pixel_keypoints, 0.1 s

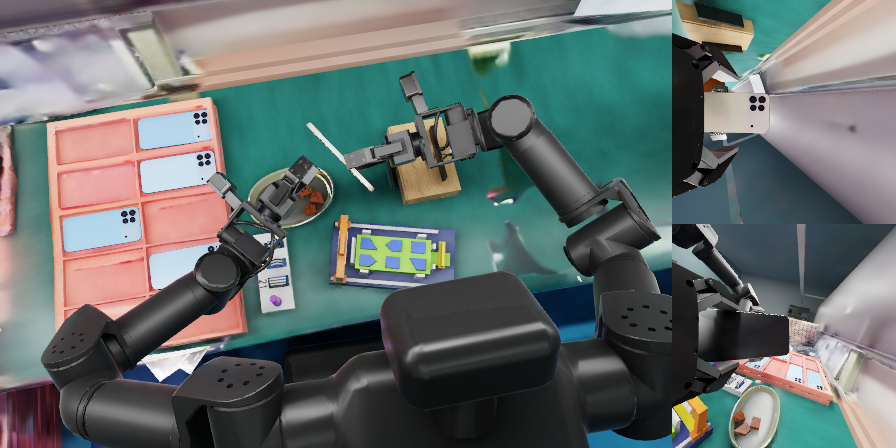R 23 -111 970, -96 27 9, 9 -3 100, 79. L -41 -117 971, 64 -77 -5, -7 1 -100, 96. Camera 1175, 0 -26 -97

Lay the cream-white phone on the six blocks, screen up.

R590399499526432525531424507 L434488502471408499479418504
